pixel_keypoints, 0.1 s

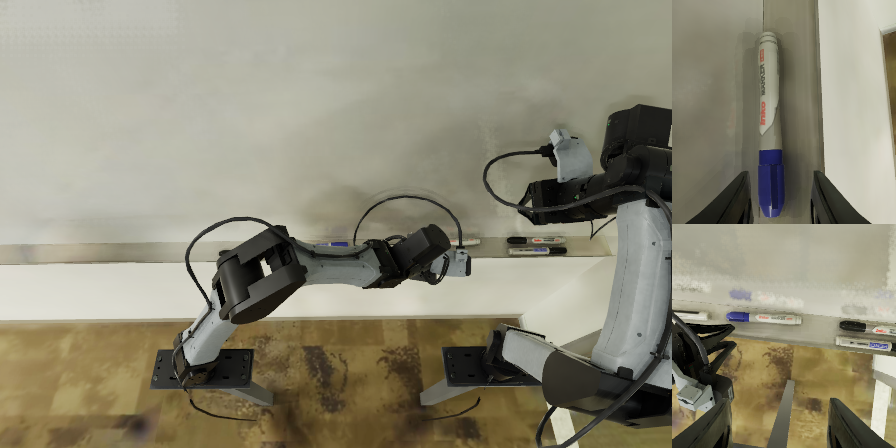R 344 -31 646, -11 6 99, 99 -8 12, 49. L 235 63 868, 62 -10 78, 3 99 11, 31. Camera 844, -2 -49 -87

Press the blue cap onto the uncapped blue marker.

R754459500680475500718471501 L578555482604559481603522480
